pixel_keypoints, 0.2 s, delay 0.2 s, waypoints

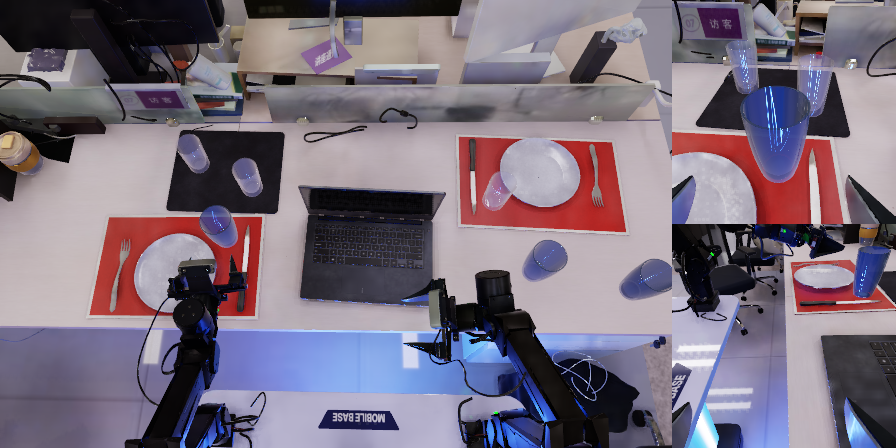R 150 201 1045, -95 11 29, 2 -92 40, 86. L -278 84 1125, -5 -78 62, 100 -7 -1, 87. Camera 1209, -4 -38 -92

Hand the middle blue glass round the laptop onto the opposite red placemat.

done
